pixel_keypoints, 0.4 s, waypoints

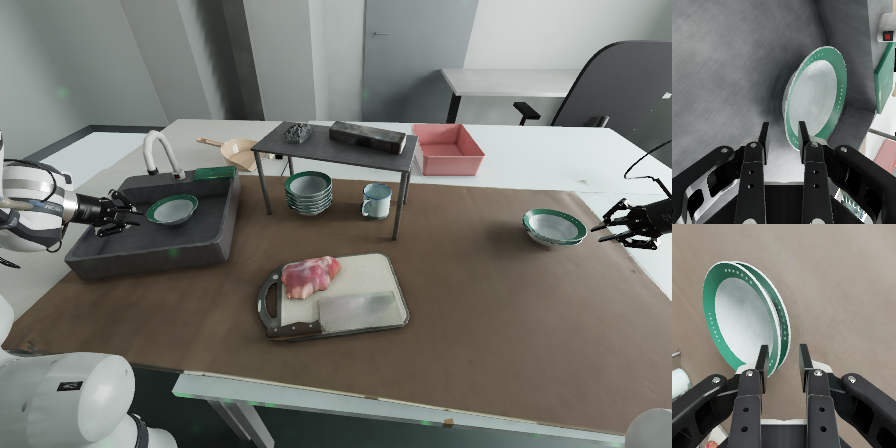R 704 26 765, -31 33 89, 50 85 -14, 30. L -602 -17 868, 38 15 91, 35 -94 1, 30. Camera 623, -2 -76 -65

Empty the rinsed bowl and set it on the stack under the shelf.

R822491499756501500770528498 L257480504305482504300501503
